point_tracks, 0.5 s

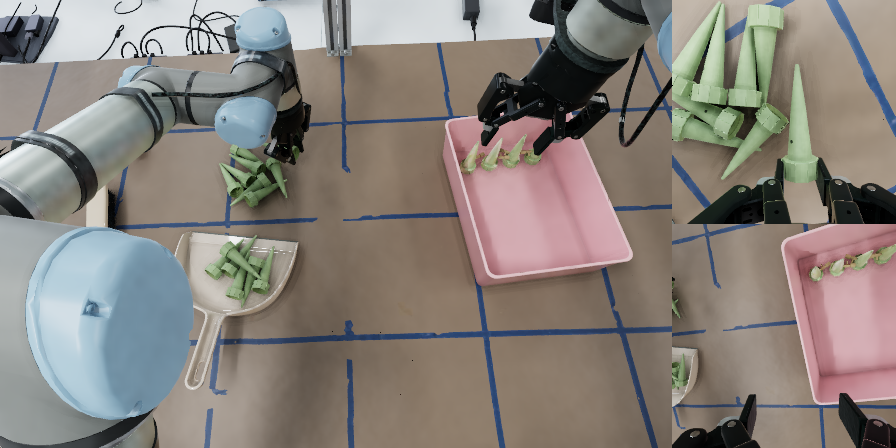R 240 -110 592, -16 47 87, 98 16 9, 74. L -86 -146 894, 6 42 91, 49 -80 34, 31. Camera 797, -5 -41 -91
0: (565.4, 76.7, 0.487)
1: (478.4, 137.4, 0.587)
2: (543.0, 149.6, 0.596)
10: (284.5, 115.7, 0.785)
11: (300.6, 144.1, 0.903)
12: (287.8, 162.6, 0.885)

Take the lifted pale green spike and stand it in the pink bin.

0: (480.8, 122.3, 0.585)
1: (397.7, 151.4, 0.642)
2: (417.8, 164.7, 0.677)
10: (281.5, 118.5, 0.718)
11: (312.0, 154.1, 0.821)
12: (302.5, 158.6, 0.824)
